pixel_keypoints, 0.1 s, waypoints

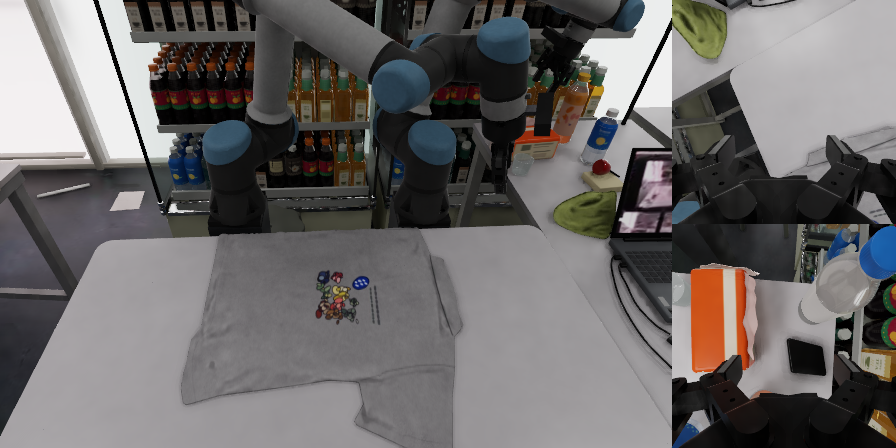R 657 -439 1365, -29 71 65, -14 -70 70, 85. L 336 -99 861, 27 66 70, -34 75 -57, 85. Camera 738, 1 -76 -65

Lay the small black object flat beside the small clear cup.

R721251565714316555693295560 L666353500663456498669400502
